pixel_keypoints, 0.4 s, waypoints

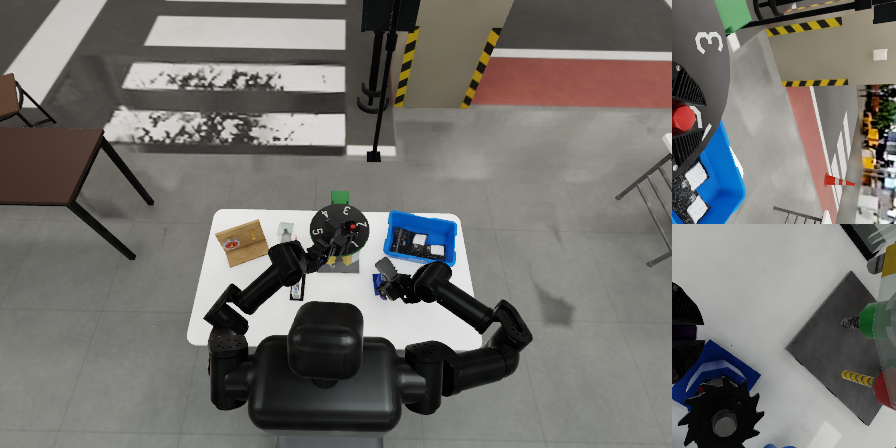R 179 251 1380, -29 18 94, 75 -57 34, 12. L 67 11 1300, 61 -44 66, 76 56 -33, 18. Camera 1473, 1 -51 -86

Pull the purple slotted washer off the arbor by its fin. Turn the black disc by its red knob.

R567609525550613522553608520 L498515512518494517512488513
